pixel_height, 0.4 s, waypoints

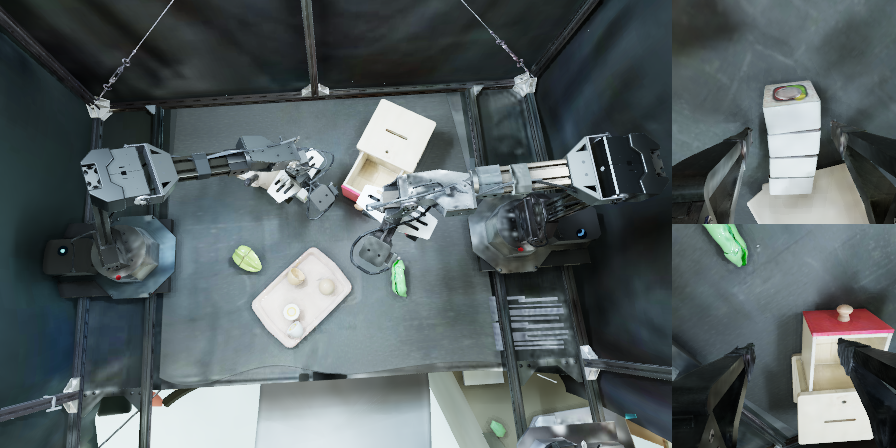R 116 834 212, 1 100 1, -87 0 49, 62. L -100 1002 346, 0 100 0, -69 0 -73, 62. Camera 1030, 0 97 24, 100 0 0

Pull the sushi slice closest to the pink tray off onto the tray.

R392221196500500500500 L298187026500500500500
